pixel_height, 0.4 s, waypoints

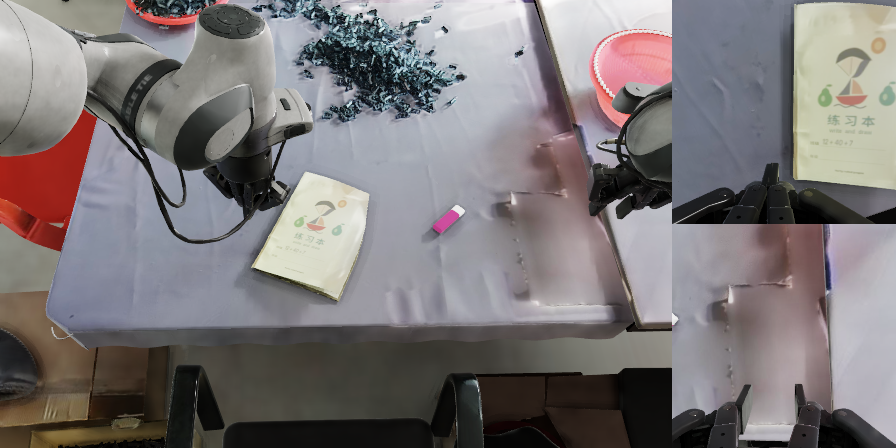R 414 740 525, -13 99 11, 99 14 -4, 40. L -117 771 537, -4 100 1, 92 4 -39, 1. Camera 871, 2 83 55, 100 -2 0

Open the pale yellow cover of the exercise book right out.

R567220129500507504499 L244225074496500488499
